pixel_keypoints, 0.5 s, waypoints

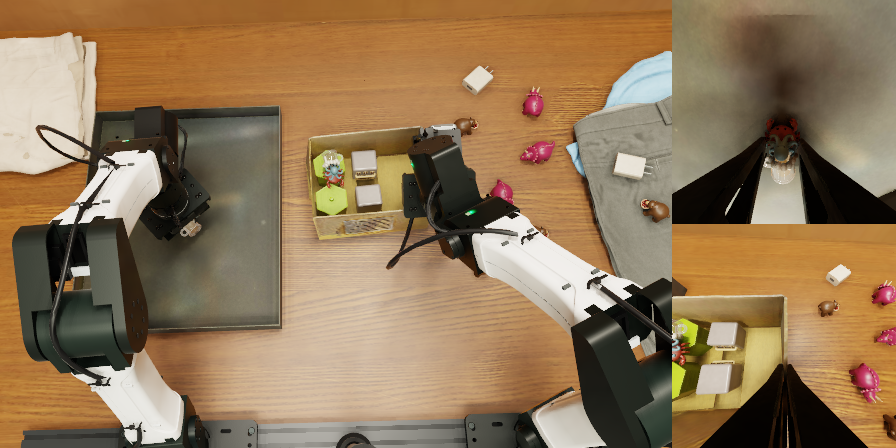R 144 -73 886, -3 -36 93, 100 -7 0, 4. L -254 -7 944, -4 29 95, 73 -64 23, 36. Camera 898, -1 -34 -94

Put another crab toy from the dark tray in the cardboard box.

R607468500586431500598429500 L342429407371465415360476425
